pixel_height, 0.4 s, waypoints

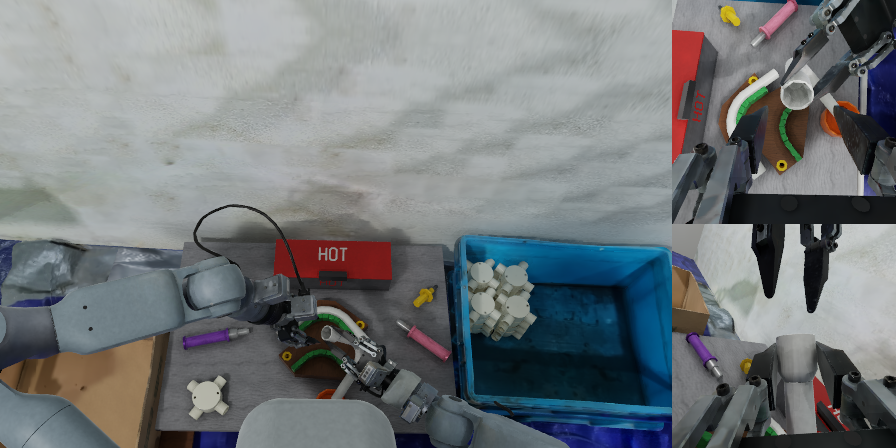R 18 1156 385, -79 0 61, 52 -52 68, 31. L -13 1121 384, 56 83 4, 8 0 -100, 52. Camera 1555, 2 87 49, 100 -2 0

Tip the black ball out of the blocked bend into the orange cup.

R331335400500500500469 L307325463500500501547
